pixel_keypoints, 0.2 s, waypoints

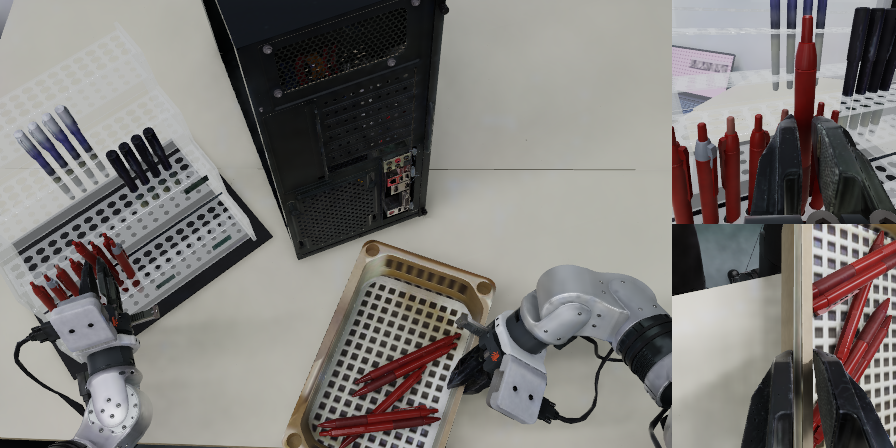R 143 185 785, -52 63 58, -84 -48 -24, 9. L -283 52 803, -29 -86 41, 95 -30 5, 8. Camera 868, -7 -45 -89

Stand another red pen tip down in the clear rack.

R694656500631746499616734501 L279714517272568513256575514
